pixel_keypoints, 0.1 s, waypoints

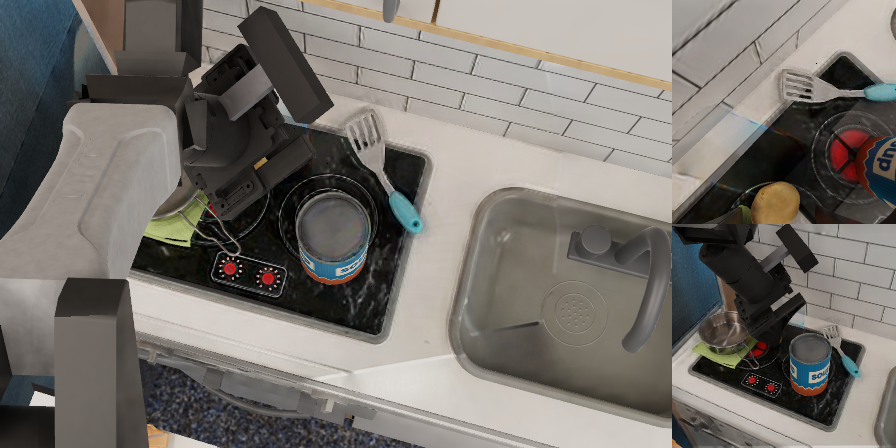R -90 -55 823, 42 -4 91, 50 84 -20, 63. Camera 814, 0 -28 -96

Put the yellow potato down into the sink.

R333413523384357519430470520
